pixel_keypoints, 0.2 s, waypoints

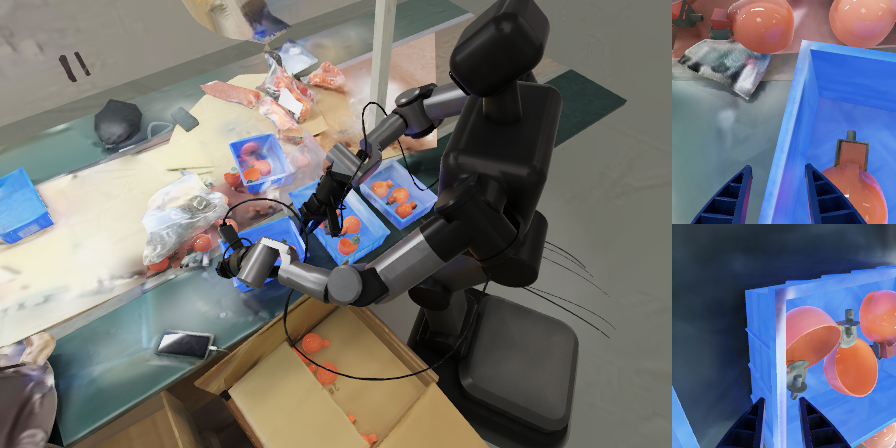R -101 25 1272, -47 68 56, -78 -2 -63, 20. L -323 117 1216, -50 8 86, 76 -44 48, 32. Camera 1148, 0 -59 -81

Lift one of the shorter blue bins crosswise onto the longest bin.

R484476502472515500464514504 L405560501400554500388565503
